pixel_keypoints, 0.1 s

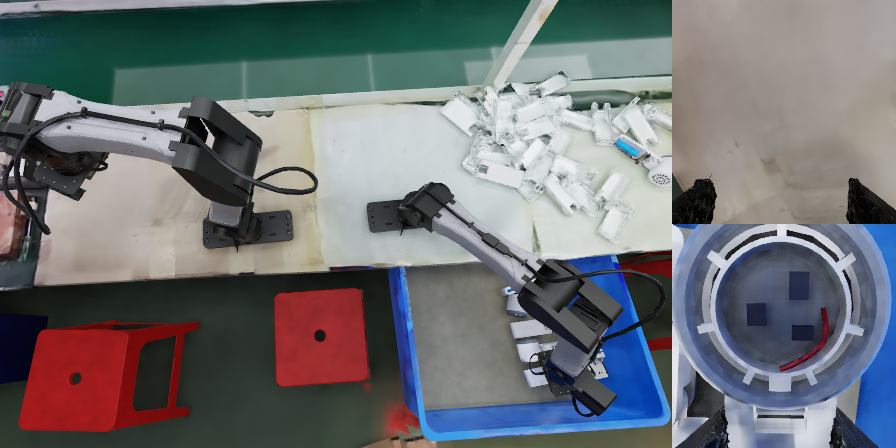R 568 380 994, 44 34 83, 18 87 -45, 41. L -457 -94 715, -30 13 95, 40 -88 25, 64. Camera 859, 0 -28 -96

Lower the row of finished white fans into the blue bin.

R726726496725724483729737501 L230395500267394501240456499
